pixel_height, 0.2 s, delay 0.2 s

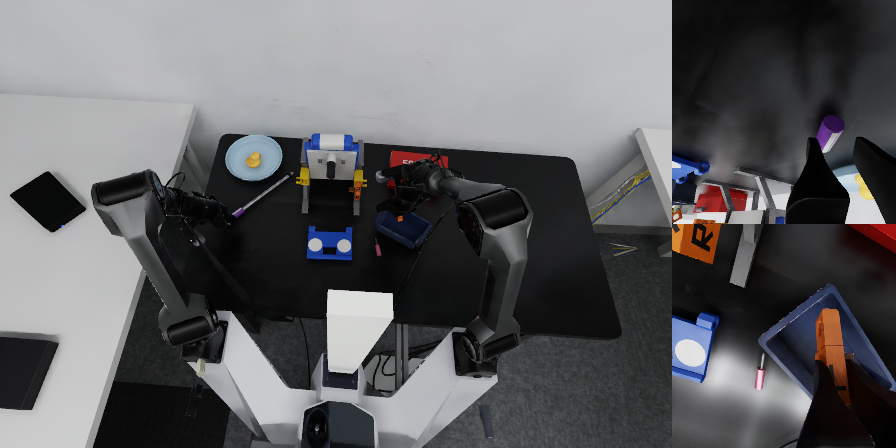R 186 887 504, -4 99 14, 95 -1 30, 13. L -301 944 523, 37 86 35, -69 1 72, 33. Camera 988, 2 89 46, 100 -2 0

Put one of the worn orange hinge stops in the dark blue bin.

R398211099499500500495 L227215044500500500501
